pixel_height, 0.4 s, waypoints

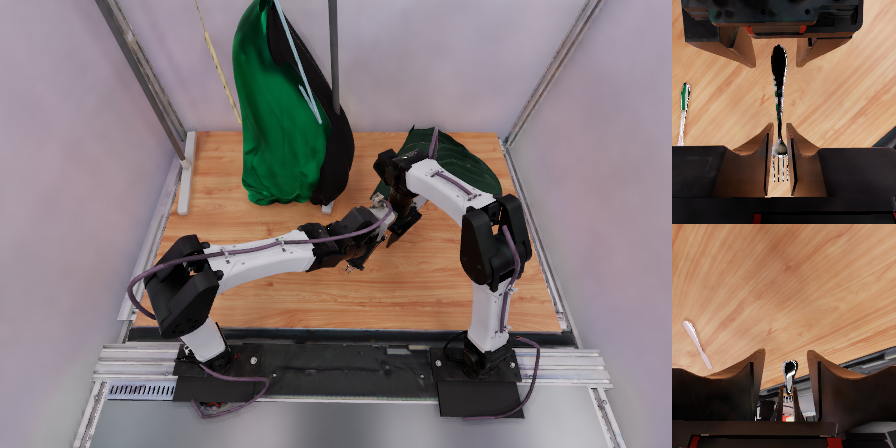R 118 776 419, -4 100 -5, 71 -1 -70, 50. L 63 755 358, 47 76 45, 70 -1 -72, 16. Camera 859, -1 86 51, 100 1 0

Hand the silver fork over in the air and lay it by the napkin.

R381238084498501502499 L364252102501500501484
